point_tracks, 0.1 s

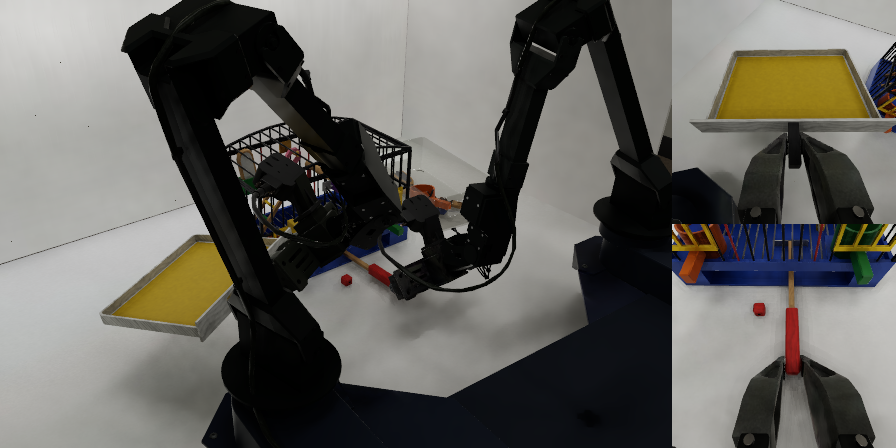R 104 99 1120, -46 29 84, 79 -30 53, 15. L -89 70 879, -67 44 60, 40 -46 79, 12. Camera 668, 0 -87 -50
0: (444.4, 268.3, 1.019)
1: (392.4, 289.5, 1.111)
2: (408.7, 281.9, 1.130)
10: (328.5, 238.9, 0.808)
11: (271.4, 273.1, 0.892)
12: (259.2, 286.2, 0.867)

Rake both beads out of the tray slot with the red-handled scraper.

0: (438.7, 263.1, 1.031)
1: (392.1, 282.0, 1.129)
2: (401.4, 277.9, 1.139)
10: (328.4, 238.9, 0.807)
11: (269.1, 275.5, 0.887)
12: (261.5, 283.8, 0.871)
